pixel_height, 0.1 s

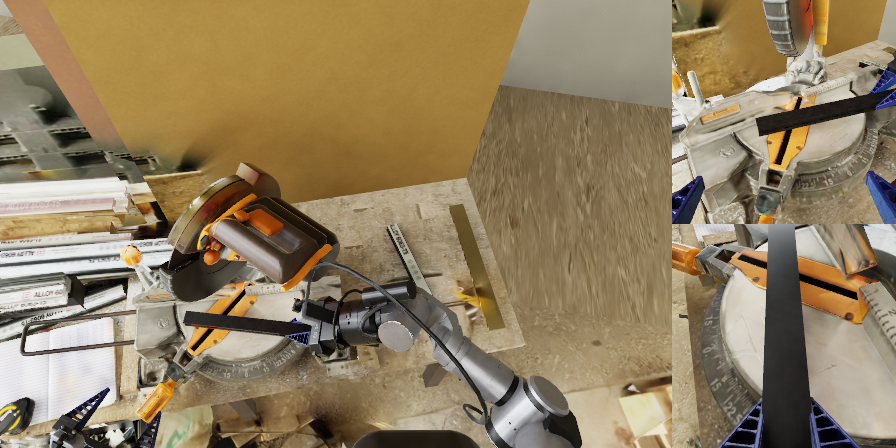R -105 1065 351, -84 53 10, 12 0 99, 27. L -361 927 173, 36 25 90, 93 0 -37, 103. Camera 1196, -1 87 50, 100 1 0

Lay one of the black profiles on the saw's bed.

R282325122499498500489 L131404269500500500499
